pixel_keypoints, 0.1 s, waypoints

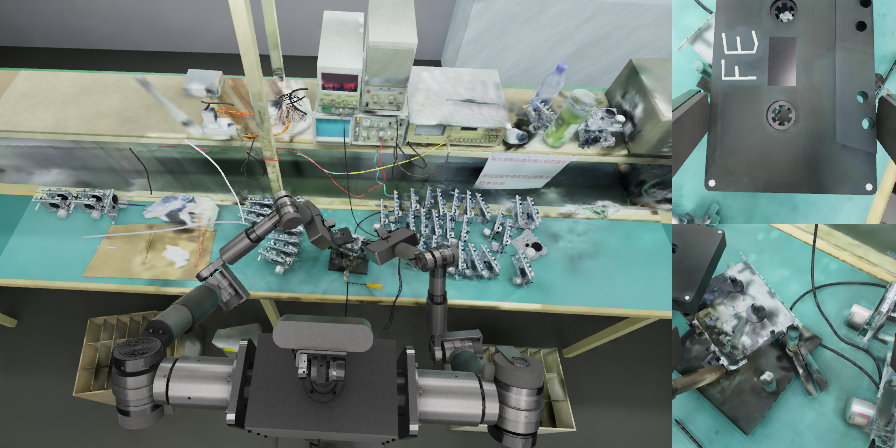R 132 46 1318, -36 -18 92, 86 -43 25, 80. L -17 46 1345, 45 38 81, 33 77 -55, 63. Camera 1351, 0 -52 -86

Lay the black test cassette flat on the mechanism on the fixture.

R556532498525529498551510498 L484499528503535524499510521
